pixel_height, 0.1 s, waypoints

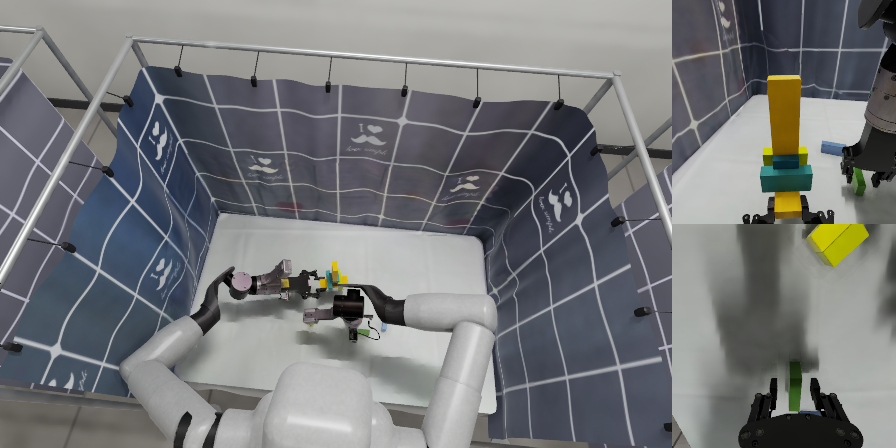R 81 1231 271, 12 99 -2, 9 1 100, 39. L -30 1163 402, 93 34 14, 15 0 -99, 30. Camera 1272, 1 88 47, 100 -2 0

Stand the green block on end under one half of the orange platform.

R355331024500500494486 L321284109500500501470
